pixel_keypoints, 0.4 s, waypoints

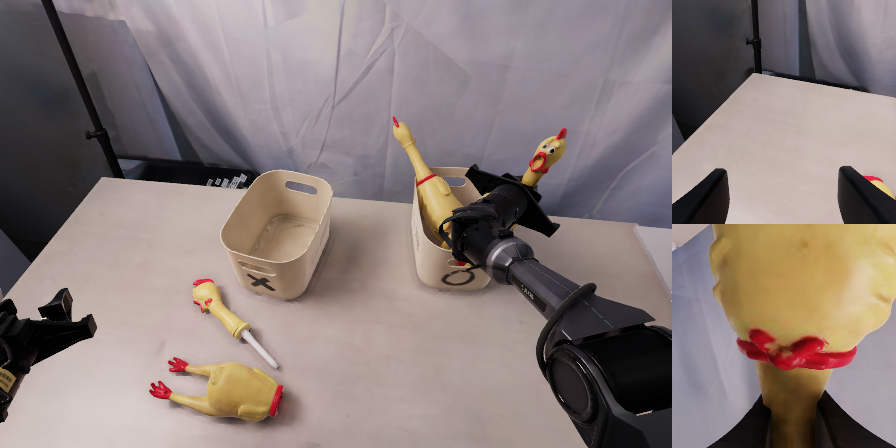R 327 -64 707, 64 -36 68, -70 -64 32, 18. L -374 101 505, -26 -40 88, 96 -18 20, 58. Camera 727, 0 -68 -73

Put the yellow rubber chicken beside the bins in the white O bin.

R662480504693453506682442498 L156726500234611499169631500
